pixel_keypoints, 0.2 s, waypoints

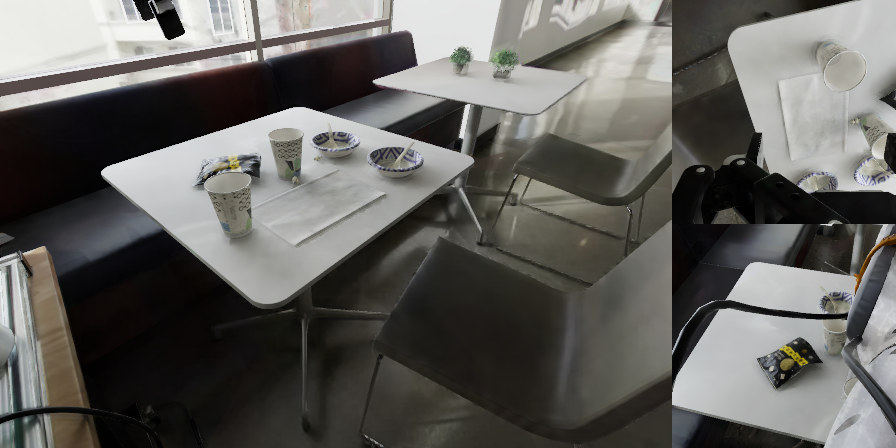R -197 -223 410, 14 65 75, -59 -55 59, 89. Camera 442, -1 -82 -57

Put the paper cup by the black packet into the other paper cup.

R355104728416241689379219666
